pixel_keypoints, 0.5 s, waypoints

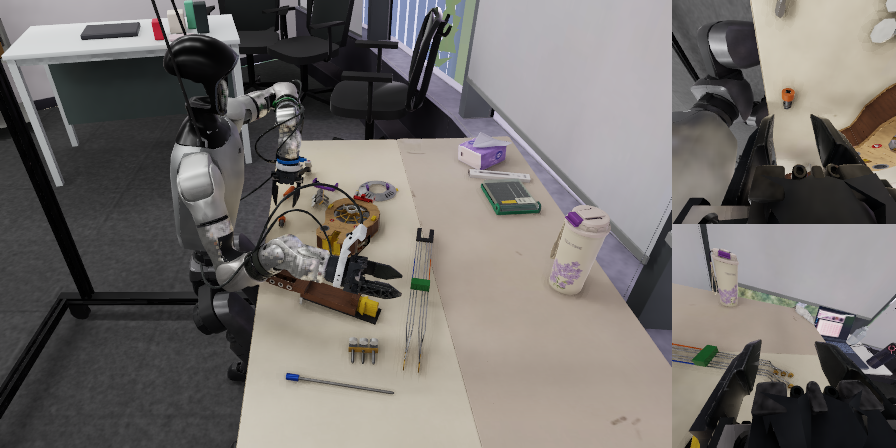R 108 107 873, 97 23 -3, -12 37 -92, 61. L -134 -56 1271, -13 89 43, 99 9 10, 41. Camera 768, 0 -81 -59

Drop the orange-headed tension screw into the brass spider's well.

R495566500560572503560607497 L452405504458470506439467508
